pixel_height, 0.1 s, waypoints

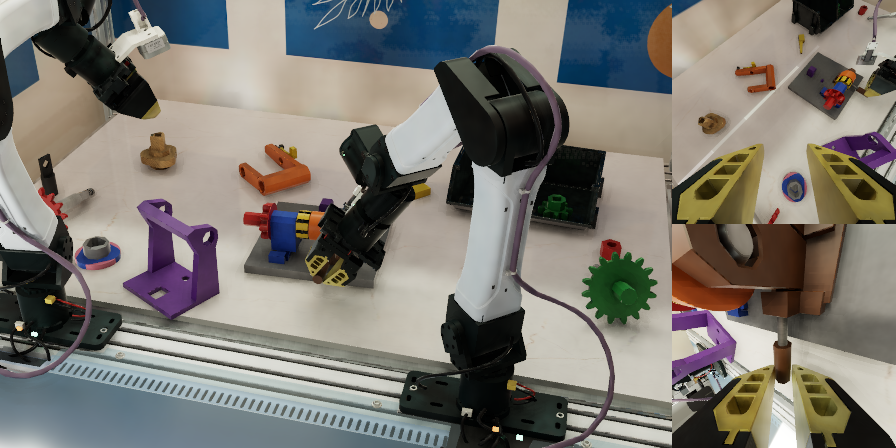R -20 716 1038, -54 83 14, 81 55 -18, 15. L -280 527 1206, 60 74 30, 44 0 -90, 40. Camera 756, 0 52 85, 100 0 0

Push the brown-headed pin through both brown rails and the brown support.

R325263044504501500485 L149105229500500500500
